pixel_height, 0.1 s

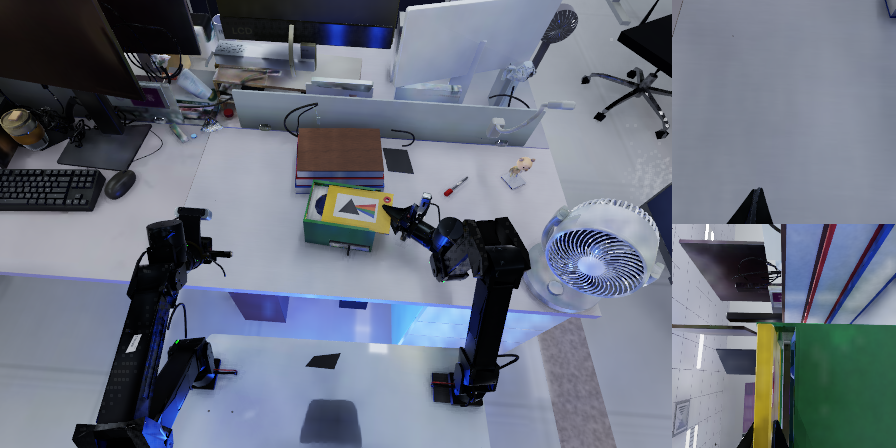R 152 825 552, -78 0 63, -1 100 0, 6. L -291 776 416, 4 71 70, 100 1 -6, 0. Camera 932, 2 85 52, 100 -2 0

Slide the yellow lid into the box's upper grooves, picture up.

R383209108500500501494 L205243156500500500500
